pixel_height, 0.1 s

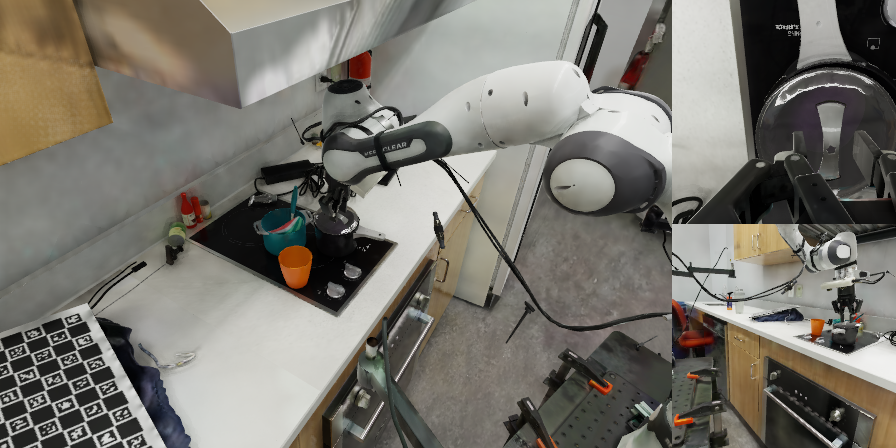R 9 611 848, -3 99 17, -56 13 -82, 40. Camera 722, 0 61 80, 100 -1 0

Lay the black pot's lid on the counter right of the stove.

R337213110500500501500
